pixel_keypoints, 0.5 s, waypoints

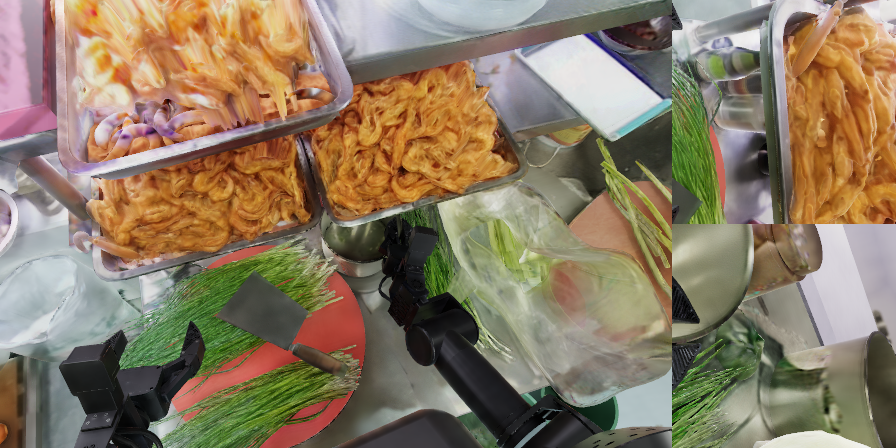R 149 2 1038, 3 -59 81, 97 21 12, 13. L -281 162 690, -10 -48 87, 99 -12 4, 103. Camera 1029, 0 -44 -90

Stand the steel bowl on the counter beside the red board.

R577553454568500459576503458
